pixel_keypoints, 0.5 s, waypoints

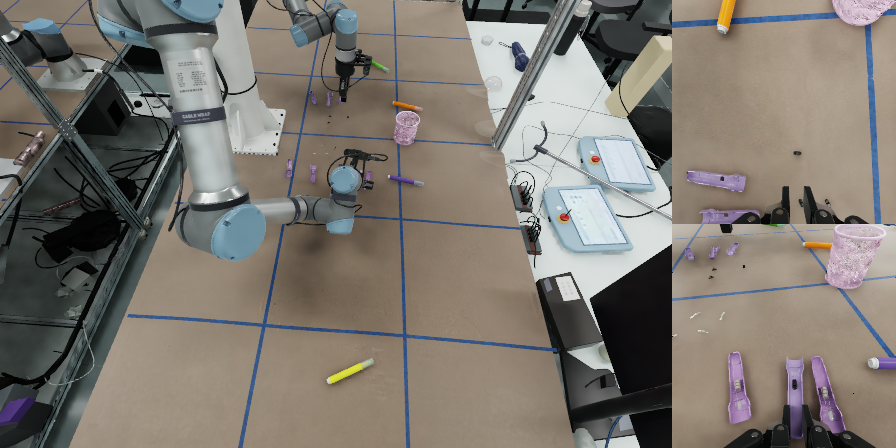R 76 -150 1294, 18 -8 98, 96 23 -15, 16. L 33 -514 1458, -1 56 83, -17 81 -56, 18. Camera 1005, 1 -56 -83

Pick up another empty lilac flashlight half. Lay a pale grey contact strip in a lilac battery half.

R517434497514433498528438496 L509270502506316500510306504
